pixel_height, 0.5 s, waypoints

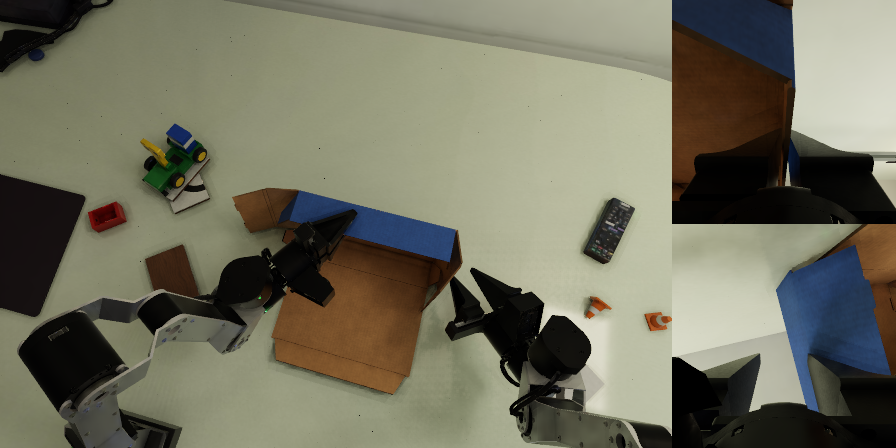R 205 693 165, -38 36 85, -92 -27 -30, 41. L 16 611 241, 75 -2 66, -3 -100 0, 3. Camera 771, -1 94 35, 100 1 0

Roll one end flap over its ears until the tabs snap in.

R442290082497517492505 L350223144495502504497
